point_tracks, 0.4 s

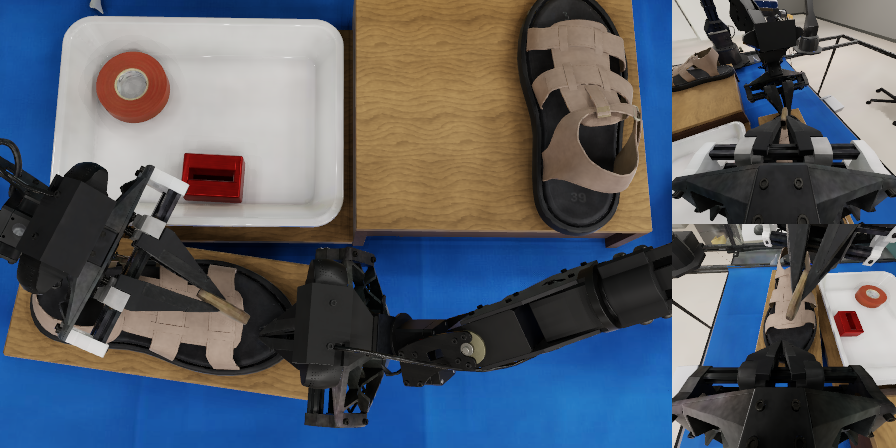R -59 104 675, -82 8 57, 6 -98 21, 0. L -107 64 612, 84 45 32, -40 89 -21, 3. Camera 777, 2 -21 -98
0: (382.3, 338.0, 0.606)
1: (271.6, 347.1, 0.672)
2: (273.2, 325.4, 0.677)
10: (74.4, 236.9, 0.574)
11: (203.5, 312.4, 0.610)
12: (215.5, 287.1, 0.614)

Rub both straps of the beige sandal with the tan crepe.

0: (381.6, 335.8, 0.611)
1: (272.8, 344.1, 0.679)
2: (274.6, 322.7, 0.683)
10: (79.8, 241.7, 0.576)
11: (209.0, 314.8, 0.612)
12: (219.3, 293.2, 0.616)
